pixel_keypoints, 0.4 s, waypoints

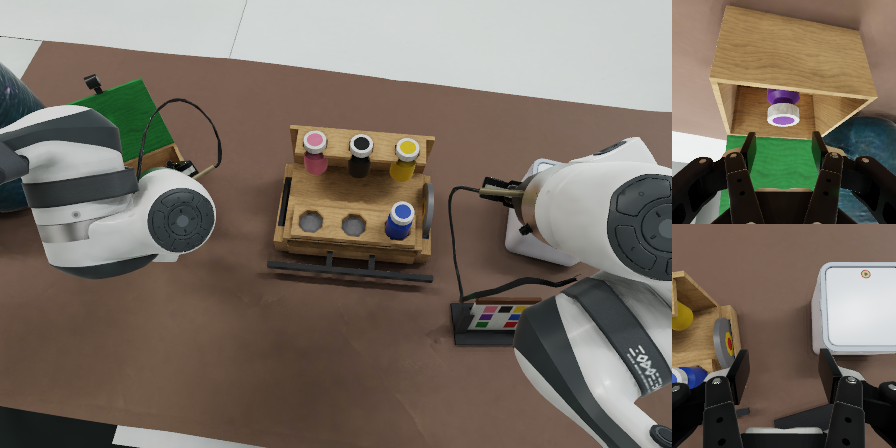R 263 -40 618, 13 -13 98, 96 25 -10, 59. L -322 -69 750, -47 -19 86, -77 58 -29, 56. Camera 777, 1 -42 -91

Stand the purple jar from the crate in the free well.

R709467502652447502710468501 L324453520299457519334424516
